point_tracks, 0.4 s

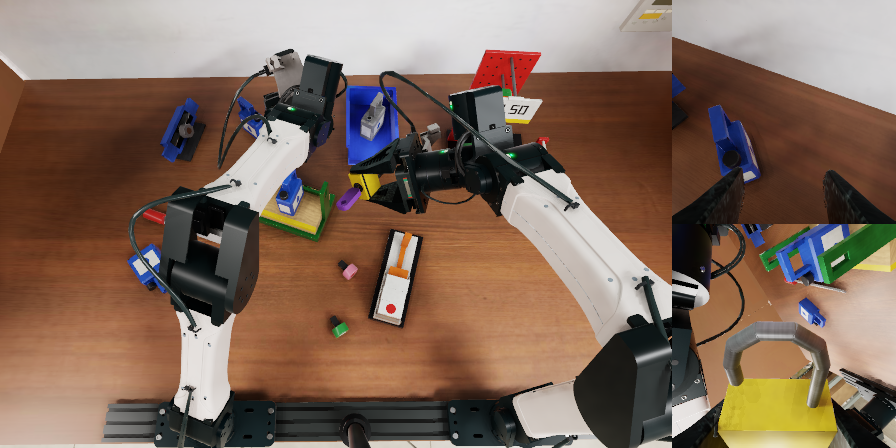R 44 -66 622, -89 8 45, 33 78 53, 44. L -104 -246 796, -38 -47 80, 90 -39 20, 44. Camera 790, -1 -37 -93
0: (443.6, 170.1, 0.568)
1: (358.2, 163.1, 0.605)
2: (370.4, 197.9, 0.639)
10: (302.5, 114.3, 0.700)
11: (298.1, 93.3, 0.802)
12: (267.9, 104.0, 0.789)

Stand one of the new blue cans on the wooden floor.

0: (443.5, 170.2, 0.568)
1: (359.4, 167.0, 0.609)
2: (369.2, 194.6, 0.635)
10: (285.2, 107.6, 0.729)
11: (263.2, 89.0, 0.820)
12: (240.4, 108.4, 0.803)
